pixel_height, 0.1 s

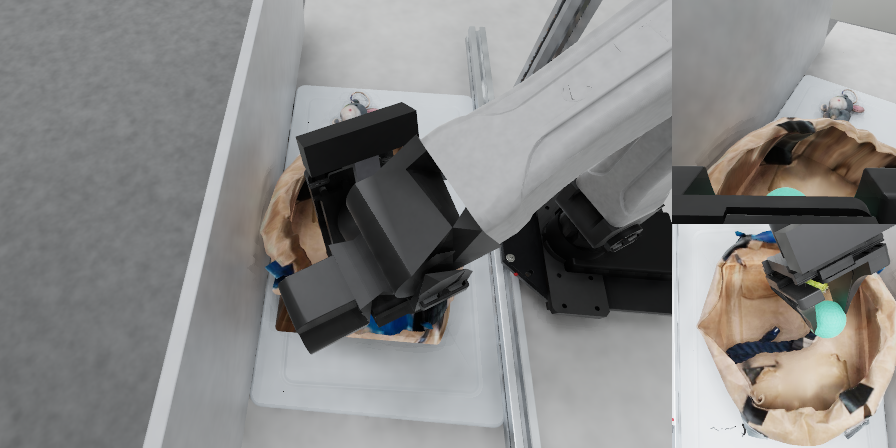R 12 424 238, -31 50 81, 93 -3 37, 32. Camera 551, 0 89 46, 100 -1 0

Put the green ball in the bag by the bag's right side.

R337199095507502506468
